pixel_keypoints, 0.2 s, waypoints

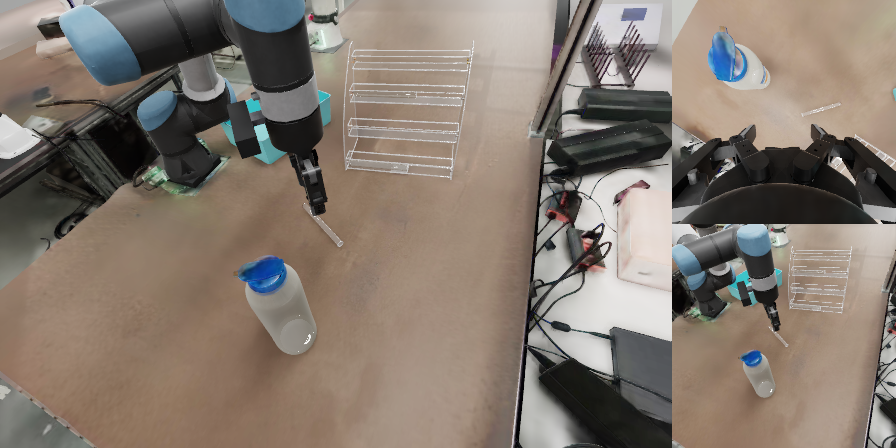R -42 -54 540, 11 63 77, -32 -71 63, 85. Camera 661, -11 -65 -76

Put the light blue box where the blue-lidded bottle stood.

R489299680510411663487364645
